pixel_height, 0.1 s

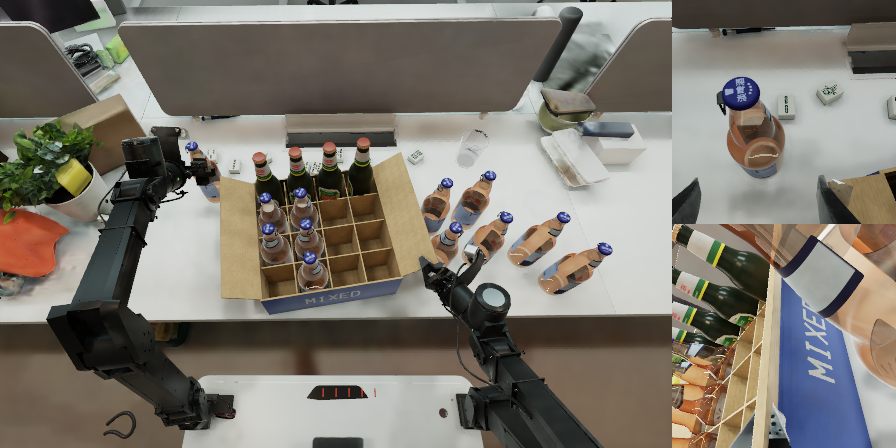R 198 742 313, -49 24 84, 56 82 9, 4. L -351 661 524, 2 63 77, 100 0 -2, 60. Camera 896, 0 87 48, 100 0 0

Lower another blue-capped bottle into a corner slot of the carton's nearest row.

R423261154500500500496 L188165231499499500501
